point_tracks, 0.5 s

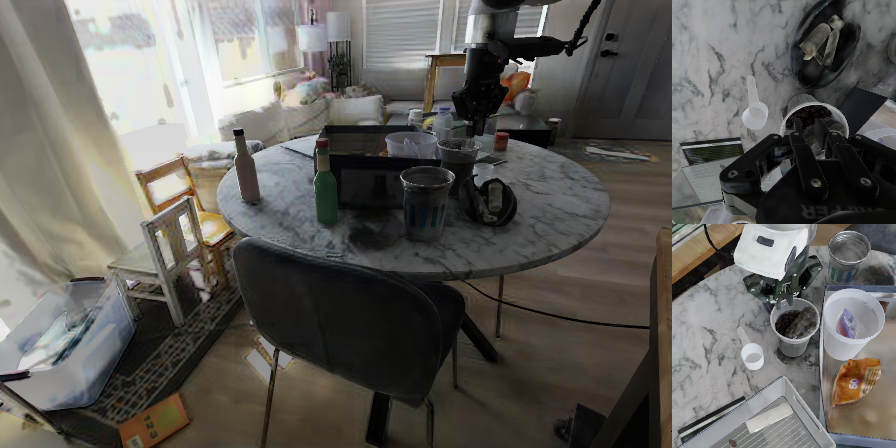R 307 -206 719, 6 87 48, -91 24 -33, 22. Camera 338, -5 -87 -49
0: (483.8, 70.7, 0.661)
1: (482.2, 129.2, 0.726)
2: (467.6, 132.0, 0.712)

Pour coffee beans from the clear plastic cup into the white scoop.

0: (481.0, 70.6, 0.663)
1: (479.0, 129.1, 0.728)
2: (464.1, 131.6, 0.714)
